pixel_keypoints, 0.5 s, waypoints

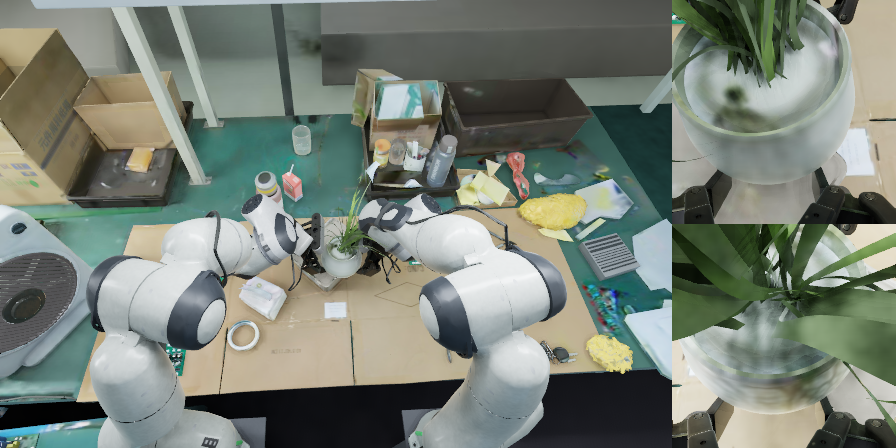R 76 122 1230, -48 48 74, 2 -83 56, 70. L -43 118 1226, 49 50 72, 0 82 -57, 70. Camera 1210, 0 -56 -83

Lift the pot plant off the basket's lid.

R539590419517630425516592423 L464585421487633422488586429
